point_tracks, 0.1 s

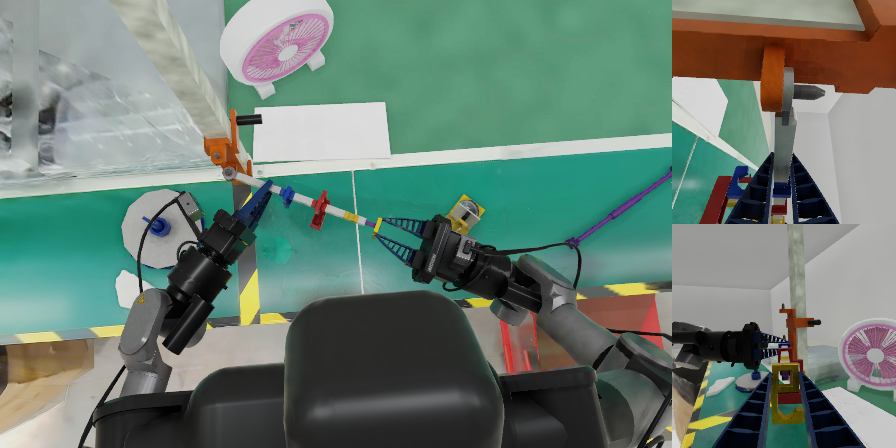R 84 9 978, -91 -38 -18, 35 -92 18, 26. L -117 -61 989, 57 -81 15, -7 -22 -97, 14. Camera 1147, 0 -17 -99
0: (445.4, 255.1, 1.000)
1: (380.3, 241.7, 0.974)
2: (389.1, 217.3, 0.982)
10: (227.6, 244.8, 0.971)
11: (266.9, 186.0, 0.972)
12: (270.4, 191.6, 1.006)

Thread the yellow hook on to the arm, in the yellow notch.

0: (443.1, 254.1, 1.000)
1: (380.3, 234.0, 0.977)
2: (384.2, 223.3, 0.980)
10: (227.6, 244.9, 0.971)
11: (267.6, 187.2, 0.979)
12: (269.7, 190.5, 0.999)
